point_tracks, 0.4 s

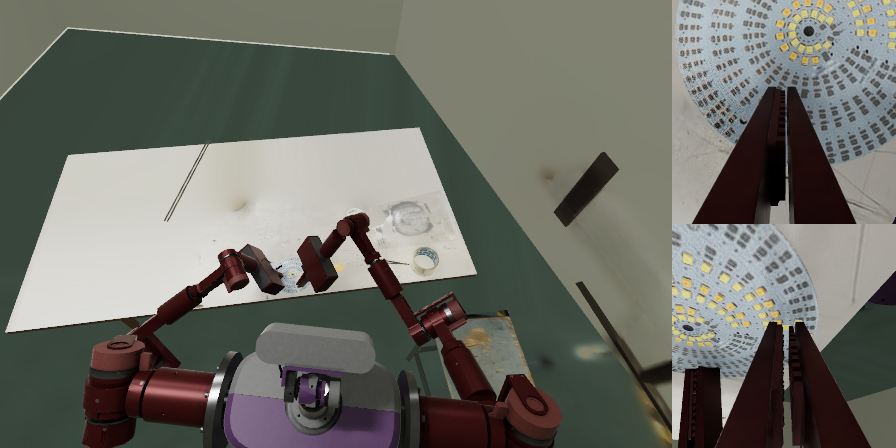R -118 201 1244, -49 64 59, 41 77 -49, 2. L -195 179 1265, 33 30 89, 56 69 -45, 0. Camera 1171, 3 -56 -83
0: (317.3, 262.9, 1.173)
1: (299.9, 280.7, 1.249)
2: (302.3, 286.3, 1.239)
10: (261.0, 269.3, 1.158)
11: (280.5, 278.4, 1.261)
12: (277.6, 273.9, 1.270)

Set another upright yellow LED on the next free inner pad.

0: (318.0, 264.0, 1.175)
1: (300.6, 282.0, 1.252)
2: (302.8, 287.0, 1.242)
10: (261.0, 269.3, 1.158)
11: (280.4, 278.4, 1.261)
12: (277.6, 274.0, 1.270)
